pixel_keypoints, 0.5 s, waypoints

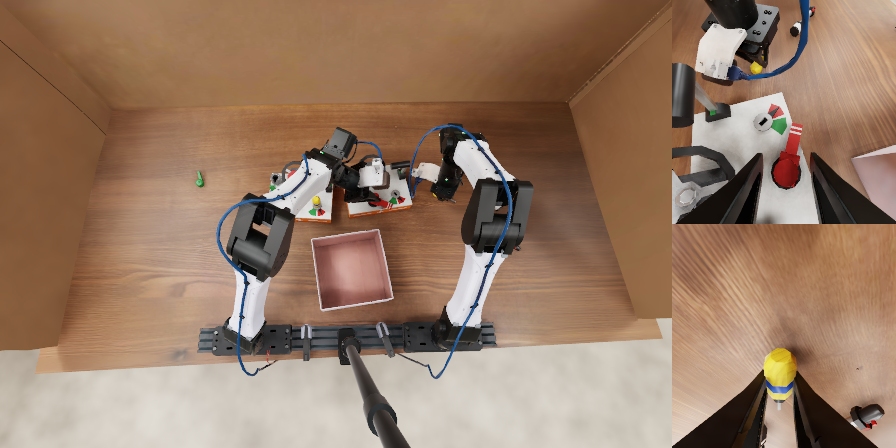R 329 -90 955, 15 41 90, 49 -82 29, 22. L 113 -86 863, 76 28 58, -11 95 -30, 39. Camera 899, 0 -31 -95

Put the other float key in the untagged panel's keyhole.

R619424449602453468605445460 L508431500540471499541438501
